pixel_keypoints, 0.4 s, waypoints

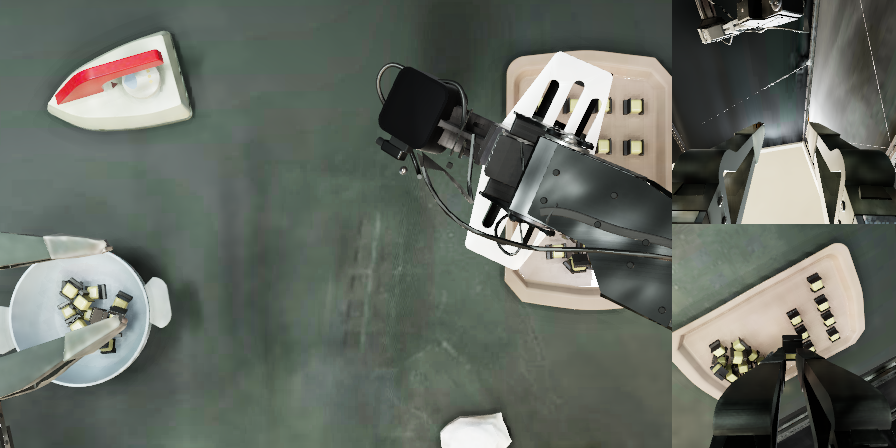R 162 -56 748, 18 -15 97, 40 -89 -21, 12. L -125 34 492, 92 -22 -31, -21 -98 6, 42. Camera 861, 0 -7 -100

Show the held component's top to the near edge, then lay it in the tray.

R680335582713387555715352565 L111662500250505501275691500
